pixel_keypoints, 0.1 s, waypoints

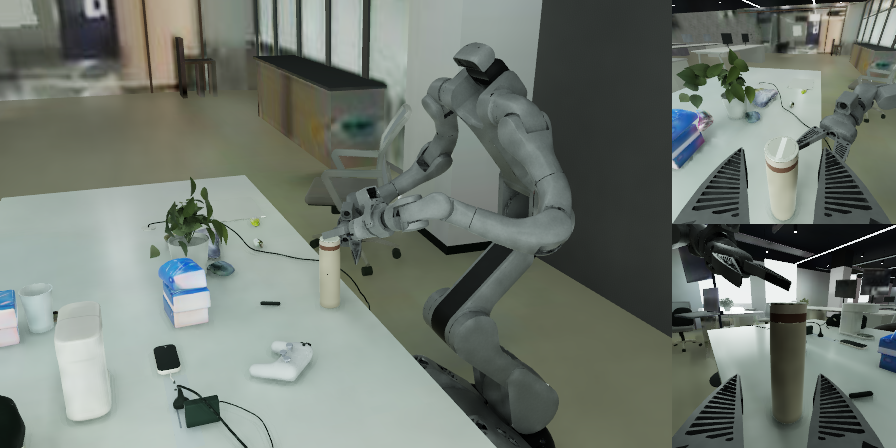R 10 110 2039, -19 53 -83, -98 -6 18, 98. L 14 23 1887, -51 16 84, 82 -19 54, 98. Camera 924, 0 -94 -34

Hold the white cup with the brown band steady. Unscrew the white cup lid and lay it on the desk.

R509521500520555500481549502 L527502500520506499489518501
